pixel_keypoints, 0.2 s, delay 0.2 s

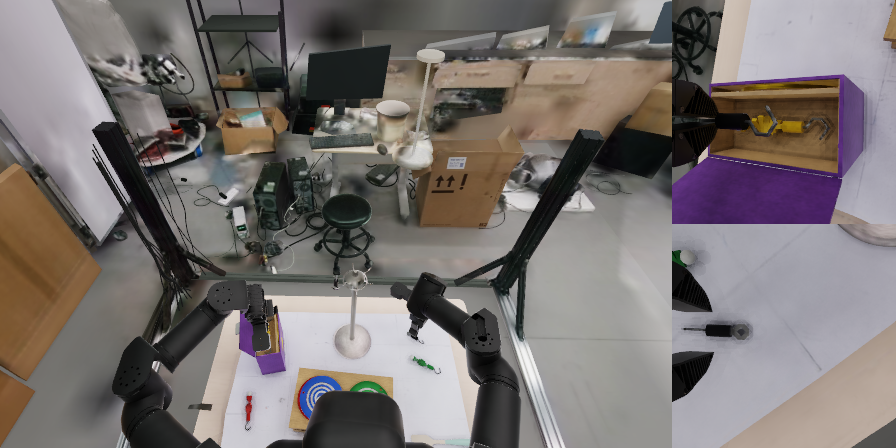R 301 393 1289, 1 70 71, 62 -56 55, 33. L -241 322 1180, -5 43 90, -98 13 -12, 3. Camera 1256, -1 -71 -71

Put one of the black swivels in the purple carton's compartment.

R585637510575670507584652511 L424635513428646513431644512
